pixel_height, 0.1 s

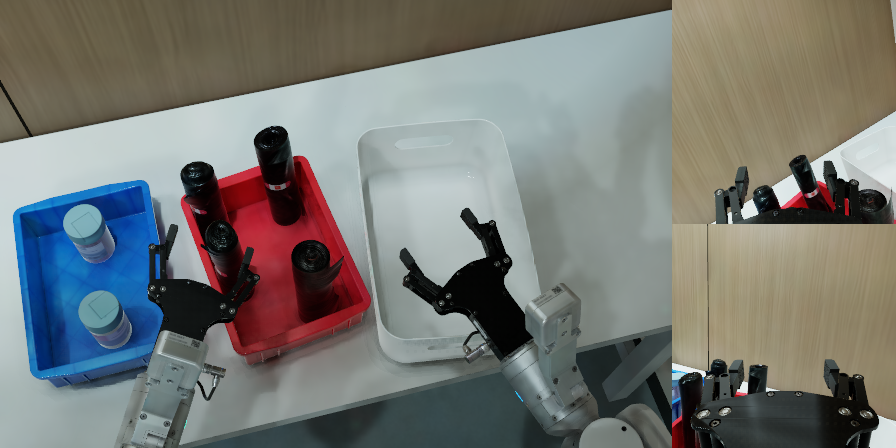R 109 787 390, -55 -10 83, 84 -9 54, 71. L -129 775 374, 24 -12 96, 95 23 -21, 71. Camera 1055, 0 89 46, 100 0 0

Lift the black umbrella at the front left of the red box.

L210253271497501500500
